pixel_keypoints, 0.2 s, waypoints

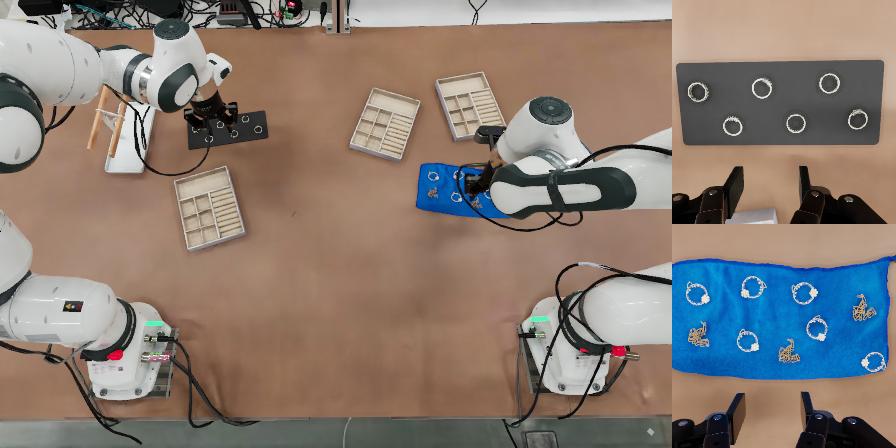R 371 -69 1017, 1 36 93, 100 6 -4, 50. L -324 -263 1125, 1 35 94, 99 -15 5, 50. Camera 1035, -1 -35 -93

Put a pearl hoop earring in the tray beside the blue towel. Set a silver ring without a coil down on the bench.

R666423508631455508666459507 L374317505402355504371362504
